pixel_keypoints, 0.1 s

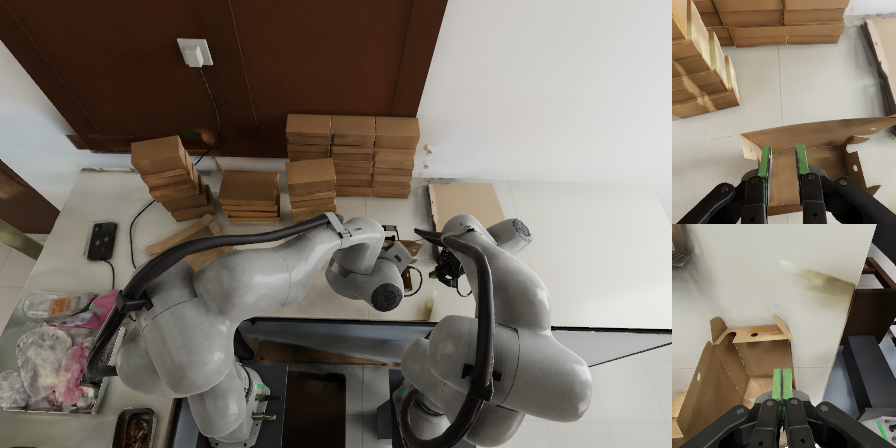R 310 161 1171, -42 43 80, -3 88 -48, 3. L 115 75 1121, 2 -24 97, 100 2 -1, 26. Camera 1235, 2 -51 -86

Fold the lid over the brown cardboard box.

R638560474610564486612594470 L542539515547523515529523514
